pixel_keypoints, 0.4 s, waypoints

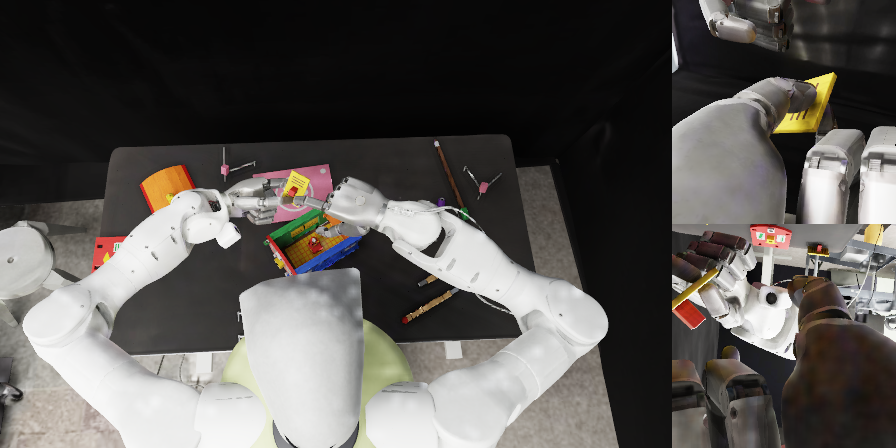R -48 -19 950, -67 8 74, 53 75 41, 62, tips -48 -57 203, -46 -129 202, -20 -74 103, 1 -77 96, 20 -84 87. L -92 -58 995, 94 19 -28, 33 -39 86, 2, tips -38 87 192, -38 97 192, -20 74 102, 0 76 96, 18 82 86. Camera 1217, 1 -33 -94

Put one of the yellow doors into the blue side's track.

R513476493466464501488504497m500500500 L420448504471460504469463510t500499500i500501500m500500500
